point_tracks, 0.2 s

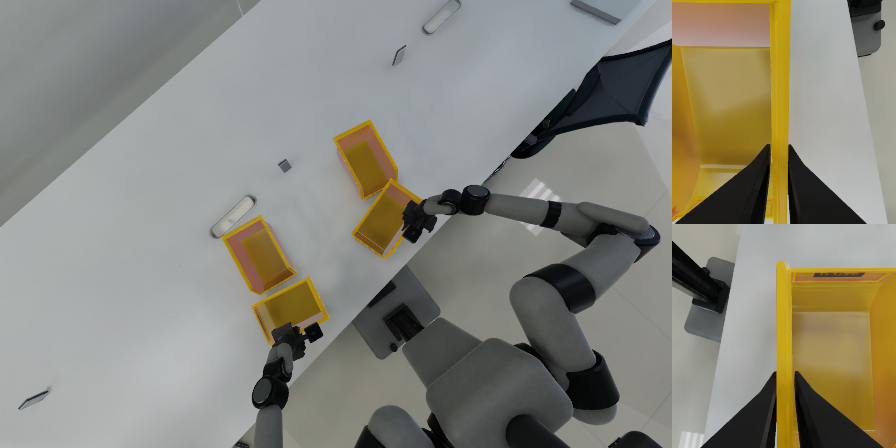R 236 18 856, -29 51 81, -81 -58 7, 13. L -123 346 818, 19 2 98, 44 89 -10, 13. Camera 965, 0 -11 -99
0: (427.0, 209.7, 0.758)
1: (410.3, 232.2, 0.854)
2: (402.0, 226.5, 0.857)
10: (283.3, 348.8, 0.700)
11: (300.1, 336.4, 0.816)
12: (295.7, 326.8, 0.819)

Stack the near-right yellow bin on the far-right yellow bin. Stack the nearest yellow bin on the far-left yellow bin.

0: (431.7, 209.5, 0.738)
1: (412.4, 231.5, 0.835)
2: (407.3, 227.9, 0.836)
10: (281.1, 354.3, 0.680)
11: (297.6, 339.0, 0.797)
12: (294.9, 333.0, 0.799)
